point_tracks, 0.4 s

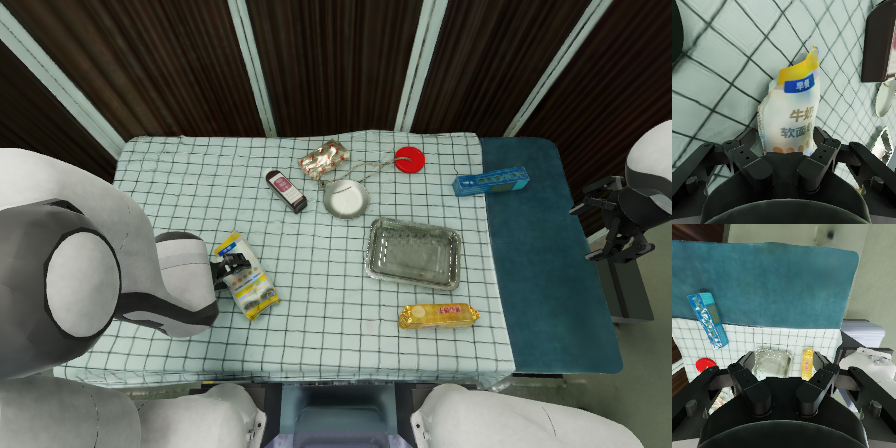R 469 18 638, -16 42 89, 2 90 -42, 85. L -258 132 865, 39 13 91, 74 -64 -23, 85. Camera 865, -1 -42 -91
0: (645.9, 203.5, 0.531)
1: (574.6, 209.3, 0.660)
2: (593.1, 259.9, 0.616)
10: (200.4, 275.8, 0.756)
11: (249.7, 262.9, 0.853)
12: (222.4, 287.5, 0.877)

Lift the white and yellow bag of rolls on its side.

0: (645.9, 203.3, 0.531)
1: (574.5, 209.2, 0.660)
2: (593.2, 259.8, 0.616)
10: (201.2, 275.5, 0.758)
11: (250.3, 262.7, 0.855)
12: (223.1, 287.2, 0.879)
